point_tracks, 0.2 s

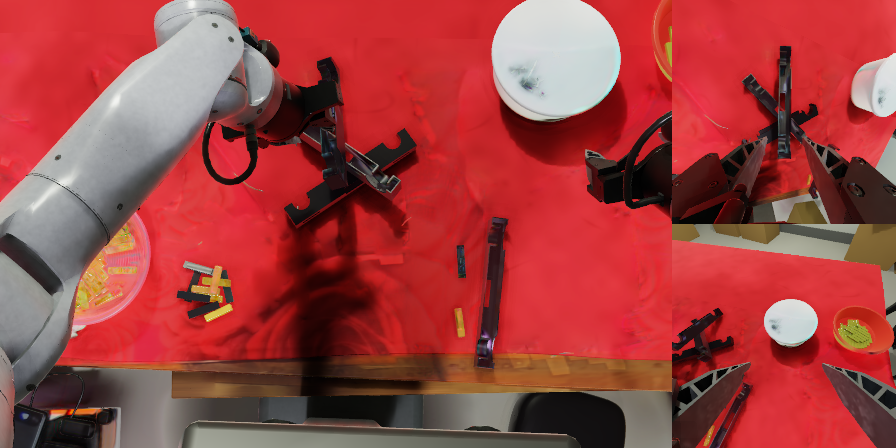R 315 -84 902, -15 -41 90, 97 -23 6, 82. L -26 -102 994, 37 18 91, 91 -25 -33, 43. Camera 1086, 0 -19 -98
0: (686.4, 187.5, 0.794)
1: (582.5, 157.0, 0.899)
2: (672.4, 135.9, 0.905)
10: (268.9, 107.6, 0.885)
11: (338.1, 130.8, 0.984)
12: (290.6, 145.8, 1.004)

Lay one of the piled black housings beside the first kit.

10: (271.0, 109.9, 0.895)
11: (338.9, 132.7, 0.994)
12: (291.9, 147.5, 1.014)
